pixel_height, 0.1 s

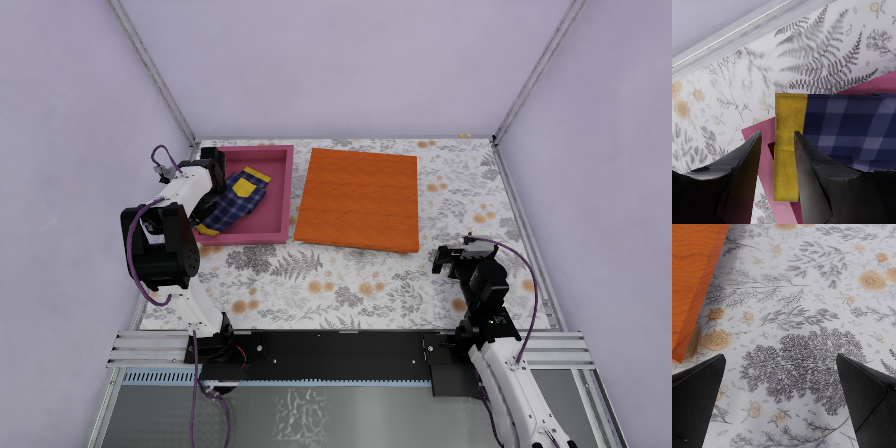R 318 757 357, 1 27 96, 100 -4 0, 90. L -419 749 452, -73 69 4, 34 31 89, 26. Camera 846, -1 86 51, 100 1 0

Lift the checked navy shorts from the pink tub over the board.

L194221092500502498501
